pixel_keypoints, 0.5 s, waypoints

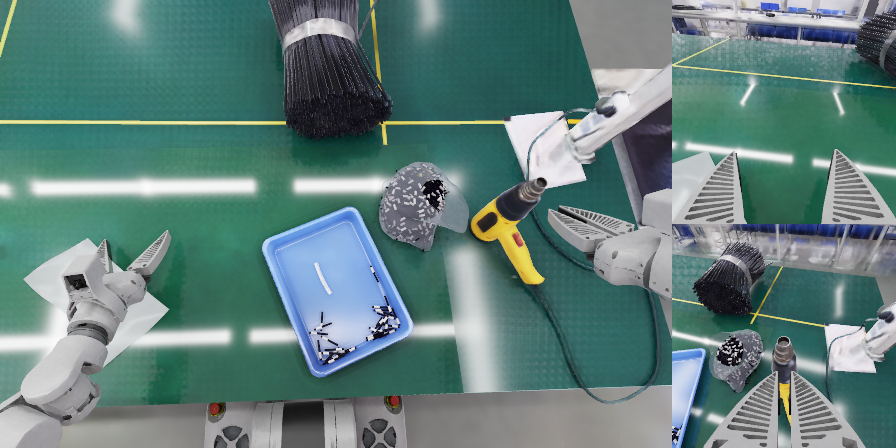R 373 -14 637, -23 -37 90, 96 -25 14, 13. L -423 36 812, -9 -60 80, 99 -14 1, 119. Camera 834, 5 -32 -95

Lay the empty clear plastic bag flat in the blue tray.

R788533500713491499732483500 L284592514338525513271540513
